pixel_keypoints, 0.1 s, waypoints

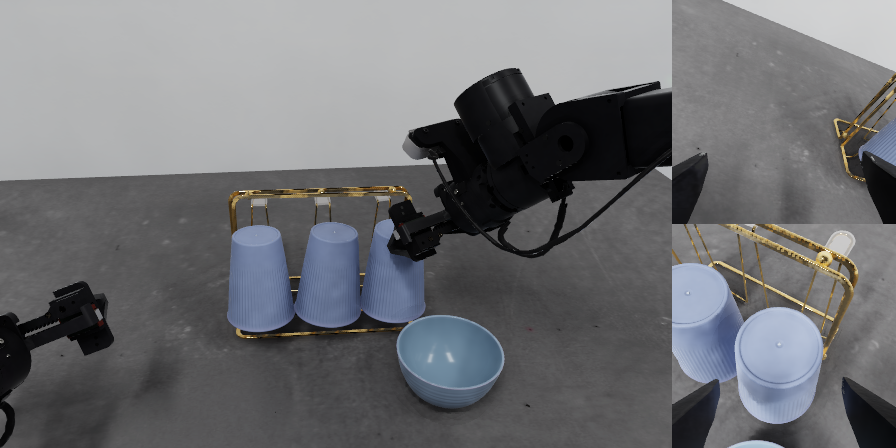R 96 14 629, -44 35 83, 80 -26 53, 71. L -271 94 534, 5 -19 98, 92 -37 -11, 89. Camera 482, 0 -86 -50

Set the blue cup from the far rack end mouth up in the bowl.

R635472547539544537597512539 L141729500
